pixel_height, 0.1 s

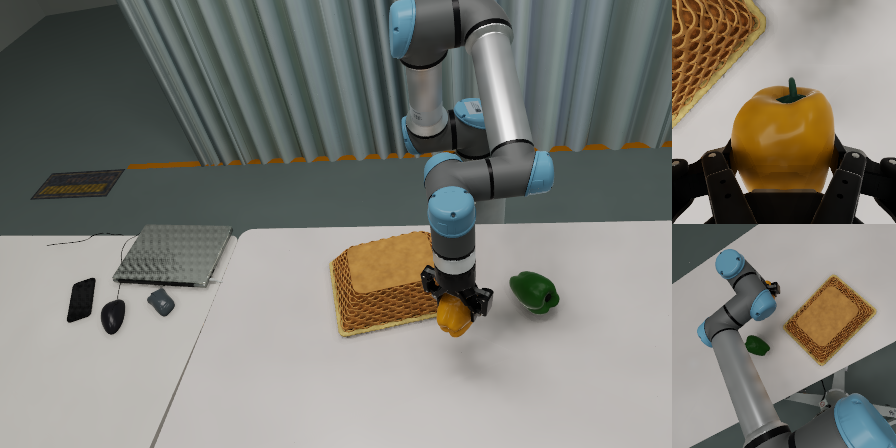R 72 881 584, 0 100 0, 81 0 -59, 71. Camera 1039, -15 70 70, 98 20 0

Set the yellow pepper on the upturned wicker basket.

R426289167500471500460
